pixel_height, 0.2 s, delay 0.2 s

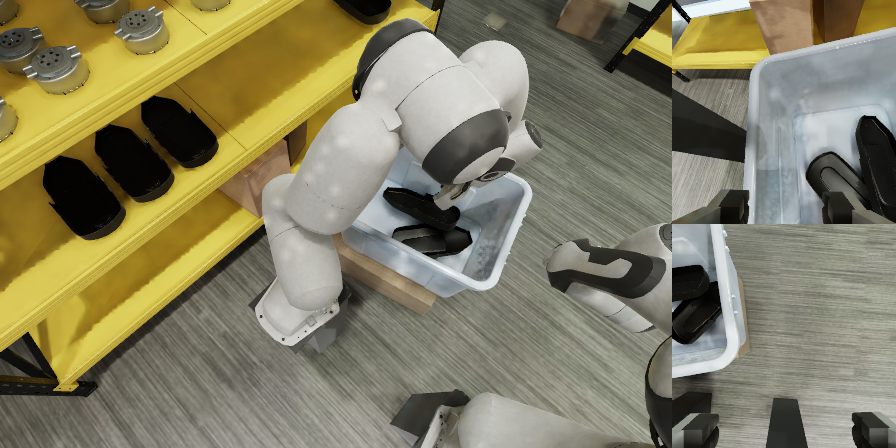R 537 820 221, 0 100 0, 78 0 -62, 76. L 288 887 513, -46 89 2, 54 26 80, 40. Camera 1377, 0 91 42, 100 0 0

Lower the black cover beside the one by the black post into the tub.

R577290556500500500499 L442191495498500499499
